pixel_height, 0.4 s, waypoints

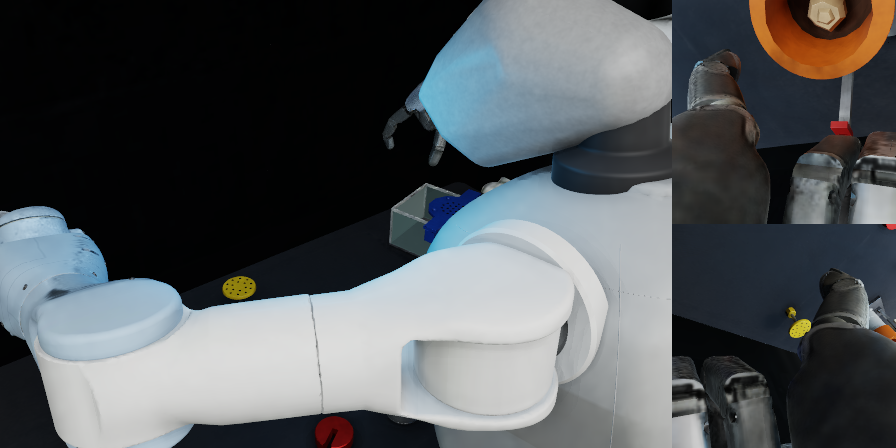R 149 497 993, -4 98 -19, 54 -13 -83, 95, tips -67 -39 198, -70 -150 199, -27 -76 98, -7 -80 92, 11 -87 83. L -353 630 675, 22 97 -7, -73 21 65, 92, tips -62 45 198, -65 154 197, -22 76 100, -3 78 94, 16 85 83. Camera 797, 0 55 84, 100 0 0

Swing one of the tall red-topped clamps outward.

L097326159500500500503t500500500i500499500
